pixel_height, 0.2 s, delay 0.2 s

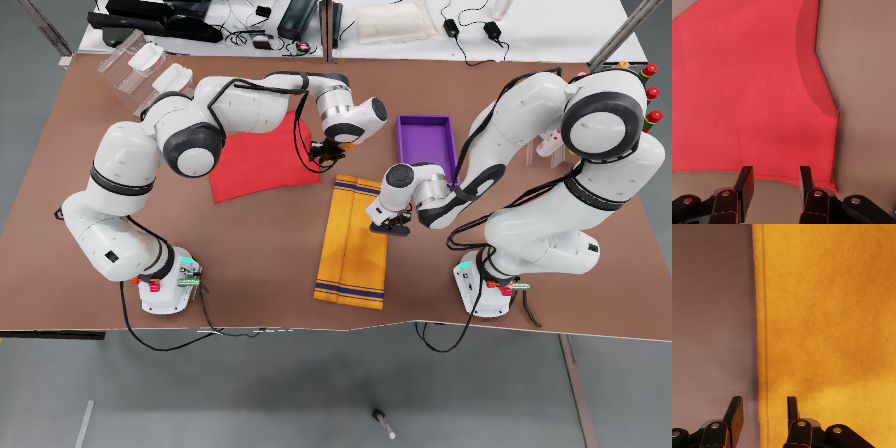R 201 1057 412, 7 100 -1, -99 7 14, 36. L -59 982 628, -53 84 9, 85 52 9, 34. Camera 1088, 1 93 36, 100 -1 0

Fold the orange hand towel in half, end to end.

R388224024500500500499 L311156102497513497499
